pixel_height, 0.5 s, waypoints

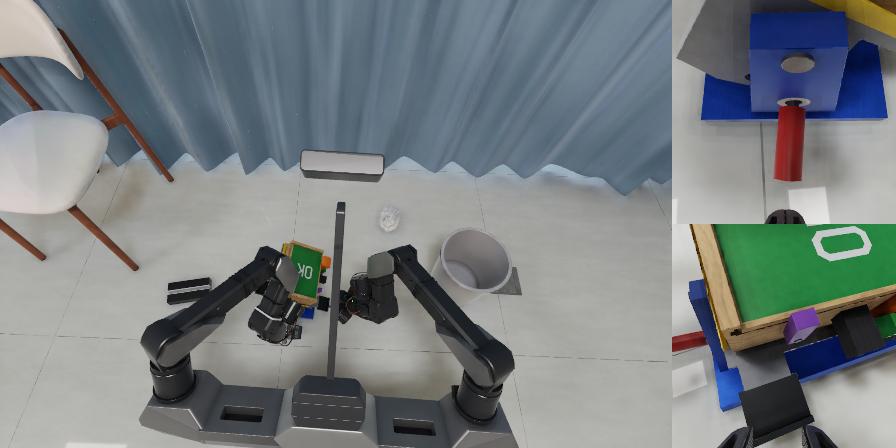R 14 1176 349, -61 74 29, 44 1 90, 26. L -147 1215 267, 2 97 23, 99 0 -11, 0. Camera 1284, 2 87 49, 100 -2 0

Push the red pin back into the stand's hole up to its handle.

R334303108500500500501 L288329048498499499500
